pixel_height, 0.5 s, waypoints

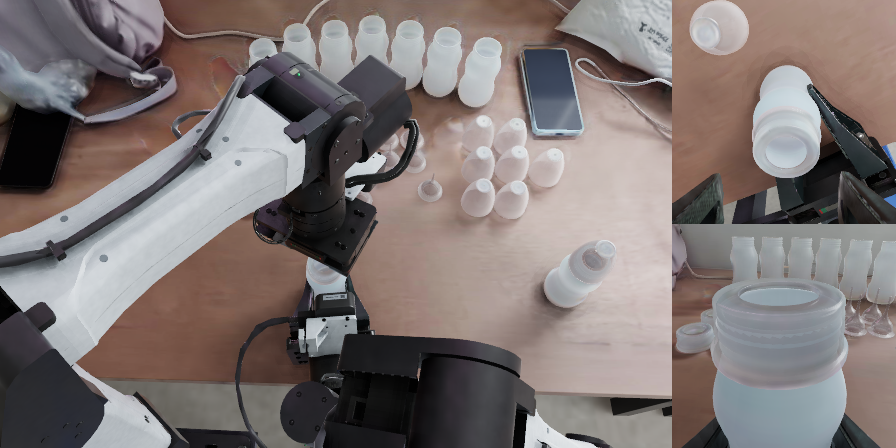R -36 655 219, -7 8 99, 100 -2 7, 45. L -41 561 229, -2 100 -2, 88 1 -47, 57. Camera 704, -4 91 42, 100 4 0

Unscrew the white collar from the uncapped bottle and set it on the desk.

R328285049500500500492 L323259113501501499499
